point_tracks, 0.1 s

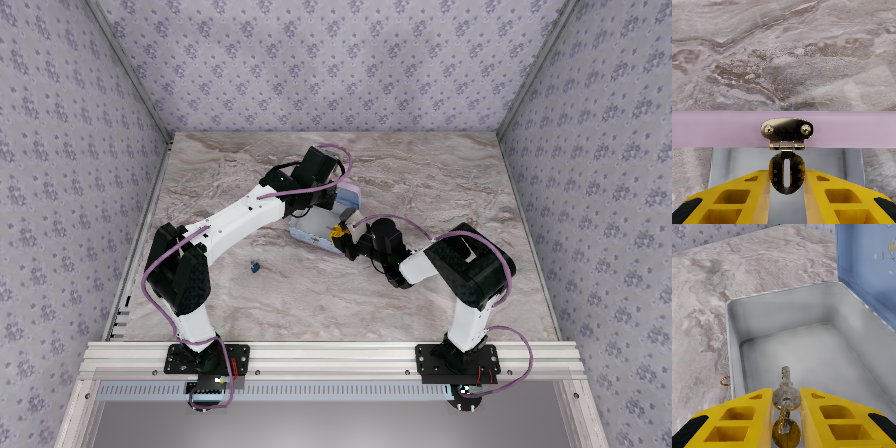R -1 21 991, -77 -33 54, 60 -67 45, 13. L -30 -89 934, 24 -15 96, 93 31 -18, 17. Camera 945, 0 -50 -86
0: (372.0, 247.7, 0.926)
1: (332.0, 235.8, 0.984)
2: (339.3, 227.5, 0.998)
10: (310.2, 192.2, 0.819)
11: (331.1, 191.4, 0.931)
12: (317.6, 187.1, 0.937)

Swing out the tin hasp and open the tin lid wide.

0: (372.4, 250.2, 0.932)
1: (334.5, 238.3, 0.997)
2: (338.9, 233.5, 1.006)
10: (313.5, 185.6, 0.831)
11: (332.9, 188.4, 0.945)
12: (320.2, 184.3, 0.951)
